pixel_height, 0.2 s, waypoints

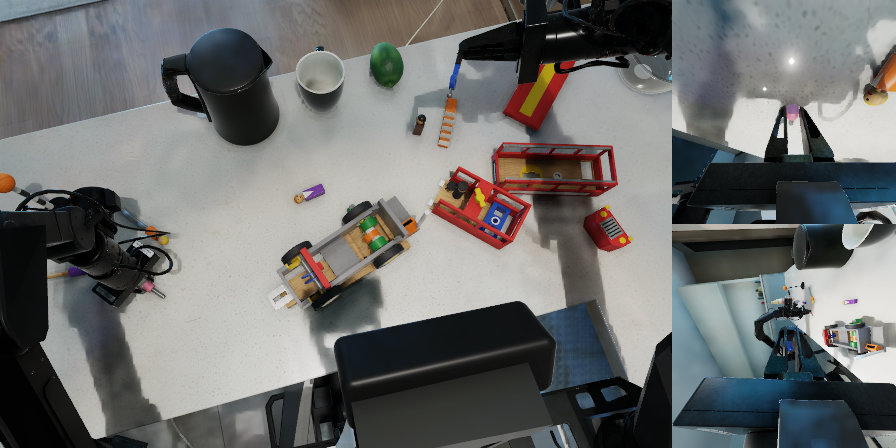R 170 489 360, -96 27 1, 27 96 -11, 9. L -338 800 108, 4 99 -12, 55 8 83, 15. Camera 816, 0 96 27, 100 0 0

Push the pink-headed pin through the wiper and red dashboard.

R462056342507491504491 L146285016500500500485
